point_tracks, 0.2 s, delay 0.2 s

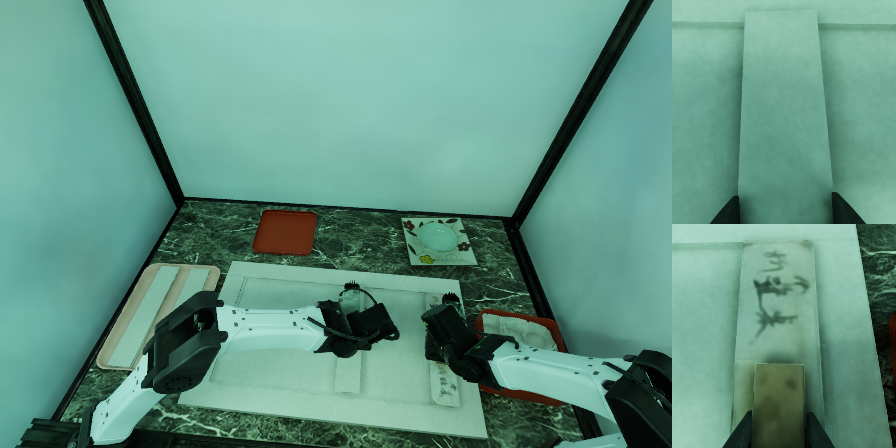R 254 273 815, 10 12 99, 99 11 -11, 29. L 37 253 833, 11 15 98, 99 4 -11, 53. Camera 817, 1 -70 -72
0: (454.4, 350.9, 0.696)
1: (431.7, 336.7, 0.817)
2: (452.7, 339.7, 0.812)
10: (347.7, 335.9, 0.715)
11: (366.3, 328.6, 0.828)
12: (336.5, 326.4, 0.837)

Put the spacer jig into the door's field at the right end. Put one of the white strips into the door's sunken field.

0: (452.7, 351.4, 0.696)
1: (431.2, 337.8, 0.817)
2: (447.1, 339.7, 0.814)
10: (344.7, 339.6, 0.720)
11: (360.2, 332.1, 0.836)
12: (332.7, 329.3, 0.841)
